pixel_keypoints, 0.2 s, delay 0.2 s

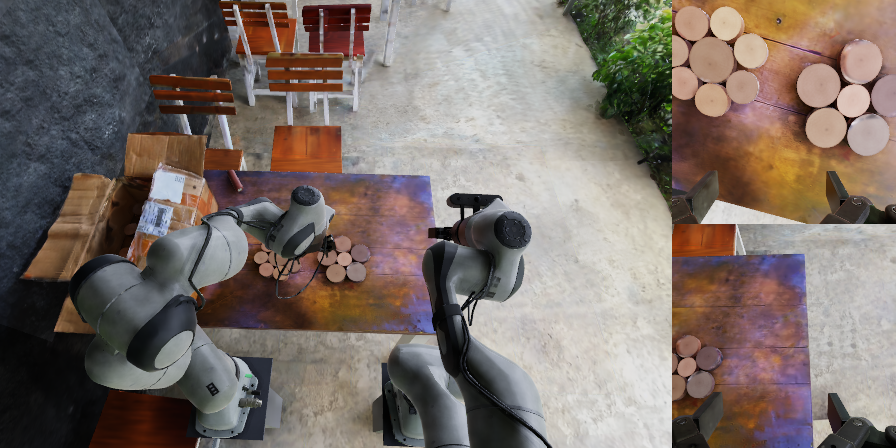R 317 30 1019, 1 5 100, 100 4 -1, 87. L -75 110 1192, 0 51 86, 96 -23 13, 88. Camera 1277, 1 -50 -86

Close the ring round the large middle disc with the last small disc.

R630514500594515500636517500 L476525496492545496461555496
